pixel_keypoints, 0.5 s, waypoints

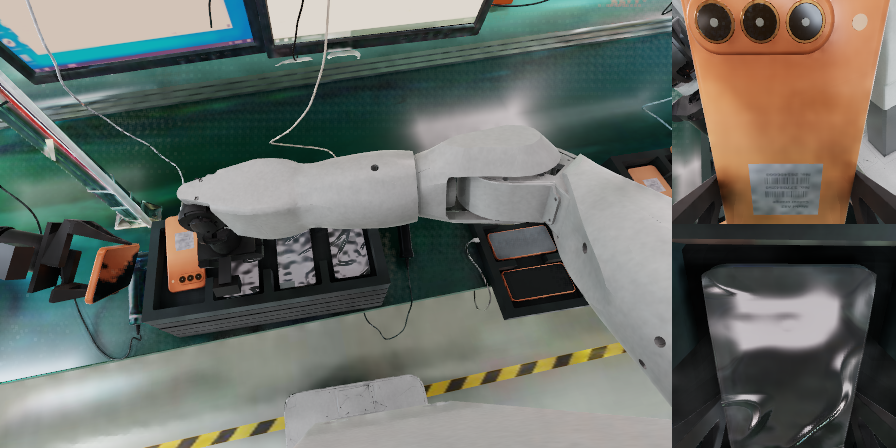R -202 71 693, 1 47 88, -99 15 -7, 75. L -349 68 526, 94 23 27, -21 97 -8, 75. Base. Head -9 63. Camera 803, -1 -45 -89

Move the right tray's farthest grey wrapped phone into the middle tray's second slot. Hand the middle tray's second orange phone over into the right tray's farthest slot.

R385512502417547500390554504 L193540500277590504287539498 B500500500
